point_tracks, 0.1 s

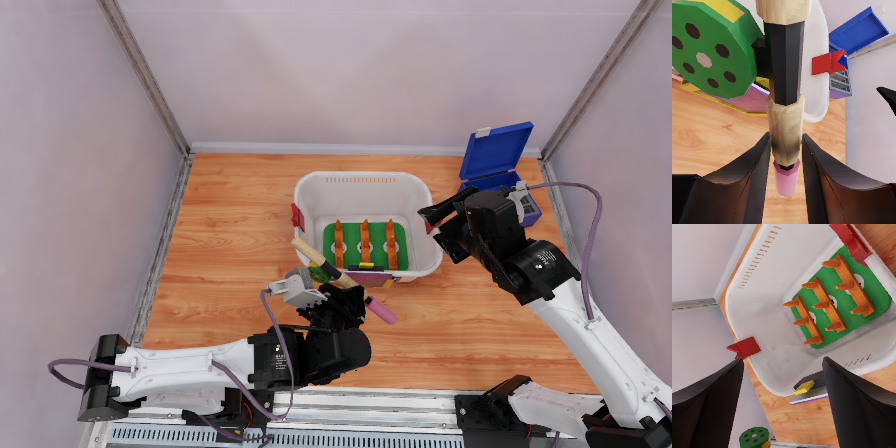R 194 0 773, -15 -38 91, 54 74 40, 64. L 32 132 755, 22 -65 73, 68 -44 -59, 24. Camera 970, -1 -51 -86
0: (460.3, 250.1, 0.664)
1: (423.8, 207.9, 0.757)
2: (442.5, 239.0, 0.790)
10: (339.3, 346.1, 0.668)
11: (360.5, 288.2, 0.743)
12: (344.8, 295.7, 0.768)

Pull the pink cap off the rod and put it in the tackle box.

0: (446.9, 243.5, 0.657)
1: (414.8, 197.1, 0.745)
2: (427.7, 231.7, 0.783)
10: (342.7, 321.1, 0.672)
11: (350.2, 260.7, 0.740)
12: (345.5, 265.6, 0.754)
